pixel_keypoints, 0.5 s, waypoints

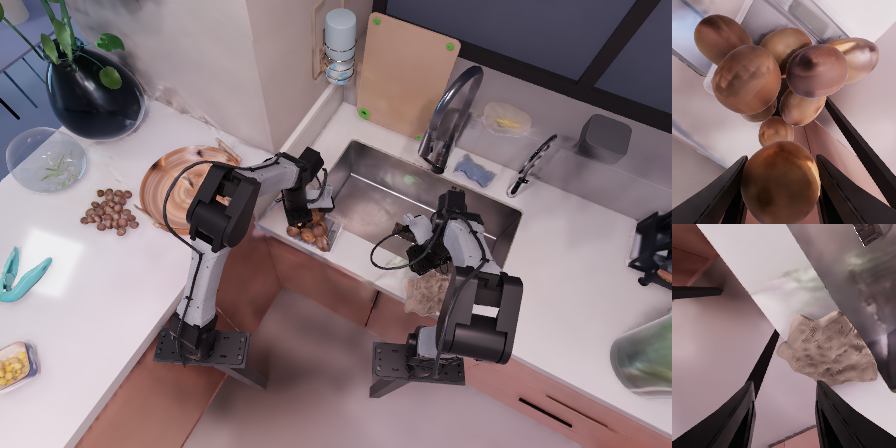R 209 98 969, -16 39 91, 89 -34 30, 43. L -106 -15 1105, -2 45 89, 26 86 -43, 45. Camera 1094, 2 -46 -89

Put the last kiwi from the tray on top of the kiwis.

R602535500574565501592553499 L464465521469510521464485517
